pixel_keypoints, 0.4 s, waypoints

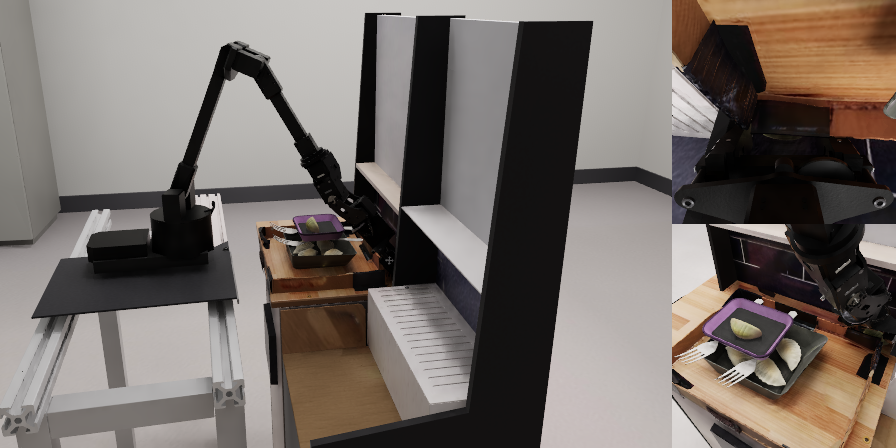R 108 75 1089, 66 74 16, -1 -20 98, 55. Camera 451, 0 -94 -33

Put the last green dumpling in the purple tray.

R517489500564573502560557497
